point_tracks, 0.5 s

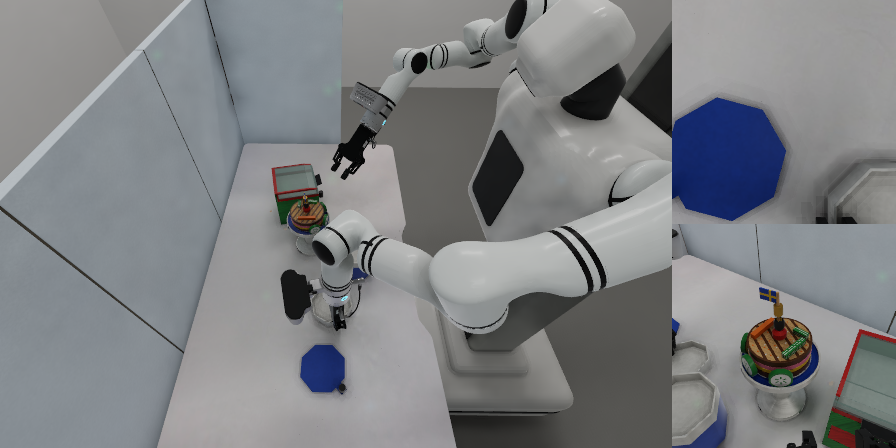R 12 -149 845, -55 80 26, -64 -60 49, 37. L 0 231 724, 0 64 77, -25 -75 62, 15. Camera 730, 0 -64 -77
0: (364.6, 133.6, 0.814)
1: (346.8, 176.2, 0.831)
2: (333.7, 165.8, 0.859)
10: (336.3, 298.0, 0.631)
11: (334.3, 313.6, 0.734)
12: (337.9, 327.2, 0.713)

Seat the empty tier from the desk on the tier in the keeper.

0: (364.6, 133.6, 0.814)
1: (346.7, 176.2, 0.831)
2: (333.8, 165.9, 0.859)
10: (336.5, 299.0, 0.633)
11: (335.2, 317.3, 0.732)
12: (337.2, 325.1, 0.719)
